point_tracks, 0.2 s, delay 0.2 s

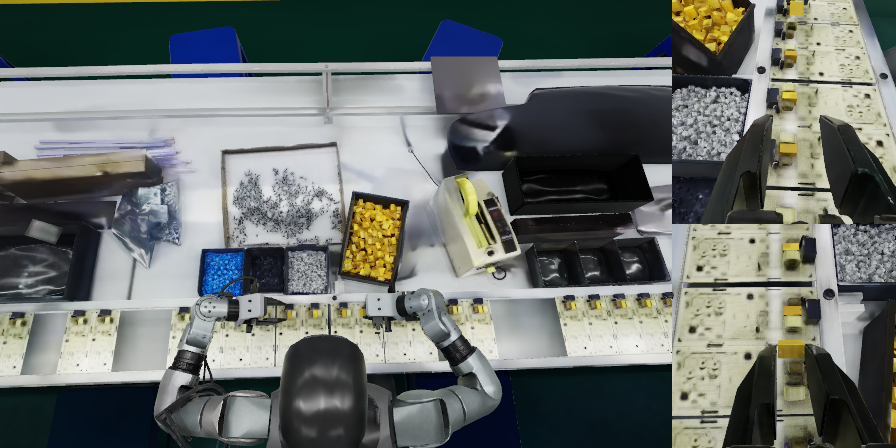R 74 211 940, -70 27 66, -2 -93 36, 16. L -127 206 915, 87 15 47, 3 93 -35, 29. Camera 1079, 1 -34 -94
0: (407.8, 305.4, 0.860)
1: (367.2, 319.5, 0.934)
2: (366.5, 304.3, 0.947)
10: (230.4, 310.2, 0.859)
11: (281.5, 323.2, 0.906)
12: (281.8, 301.8, 0.924)

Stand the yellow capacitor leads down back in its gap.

0: (406.7, 305.3, 0.864)
1: (356.8, 314.1, 0.909)
2: (356.5, 305.4, 0.916)
10: (236.8, 310.4, 0.855)
11: (291.5, 321.8, 0.875)
12: (291.7, 299.9, 0.892)
